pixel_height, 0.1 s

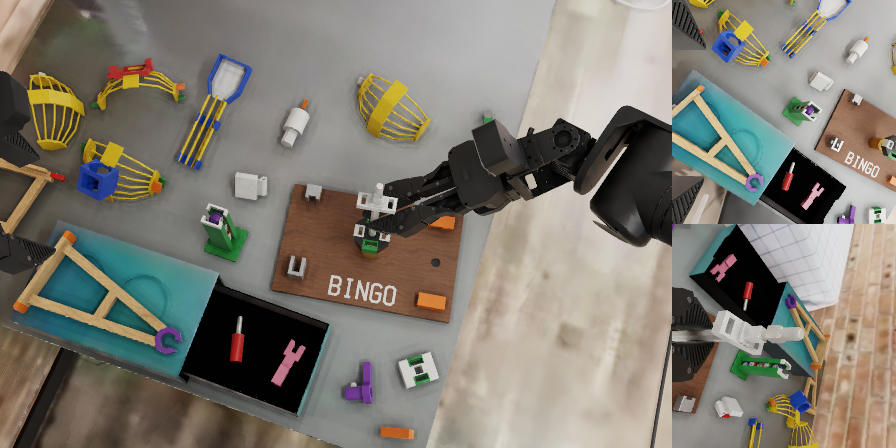R 53 865 313, -85 50 -18, -21 0 98, 11. L -324 741 277, 25 97 8, 28 0 -96, 108. Camera 1013, 0 94 33, 100 0 0

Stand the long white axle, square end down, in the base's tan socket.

R377219144500500500489 L047211272500500500500
